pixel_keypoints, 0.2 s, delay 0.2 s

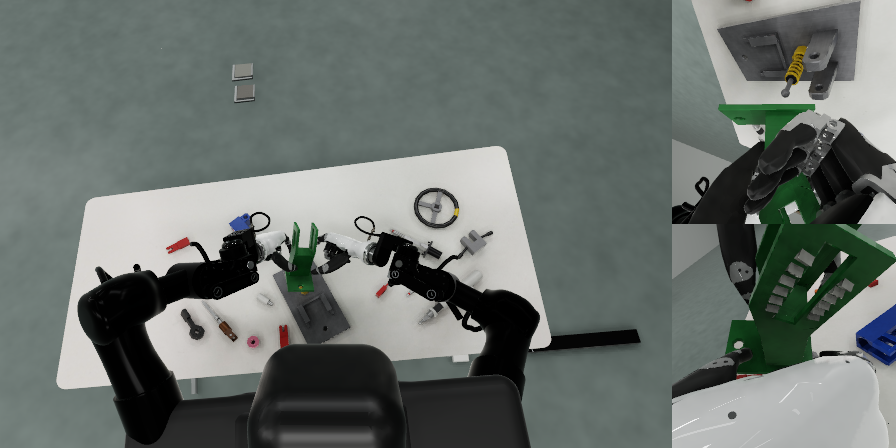R -59 94 1123, -90 39 16, -19 -71 67, 58, tips -35 106 225, -28 179 203, -40 120 159, -60 125 150, -80 130 142. L -102 91 1108, 64 43 63, -19 -71 68, 35, tips 36 118 224, 31 170 207, 41 123 159, 61 128 151, 82 135 145. Camera 1224, -2 -41 -91

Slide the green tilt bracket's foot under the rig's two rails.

R515533503475581501469541506t500500500i500499500l500500500 L421526500458551489459560511i500500500
